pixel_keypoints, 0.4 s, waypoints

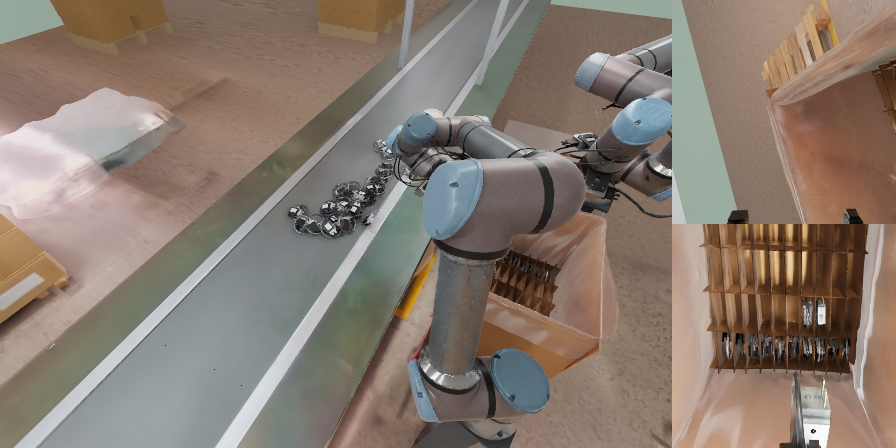R 629 -80 863, 21 37 91, -86 -37 35, 8. L 400 -44 909, 74 67 -6, -15 25 96, 53. Camera 958, -2 -66 -75

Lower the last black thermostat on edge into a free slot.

R722485616708510605701506601 L607435499633481496646472504
